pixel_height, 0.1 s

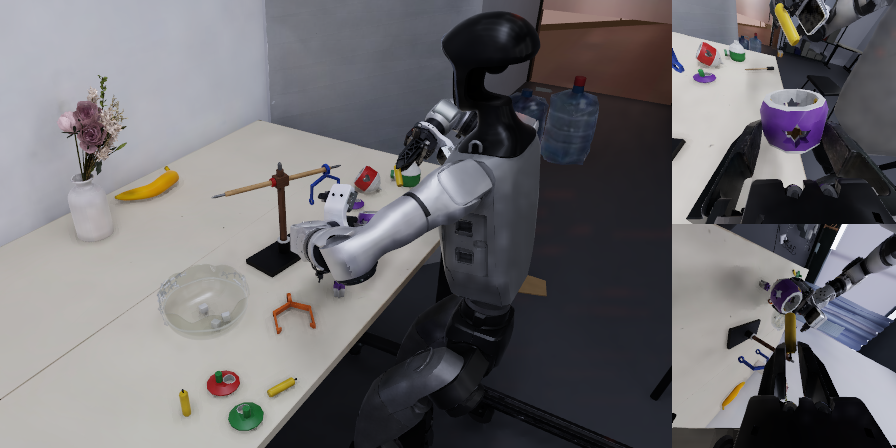R 128 526 1072, -62 37 -70, 7 -86 -51, 12. L 71 597 958, 68 30 67, 73 -27 -63, 60. Camera 718, 0 52 85, 100 0 0

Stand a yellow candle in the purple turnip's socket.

R394169200517488511488 L375225125502501497485
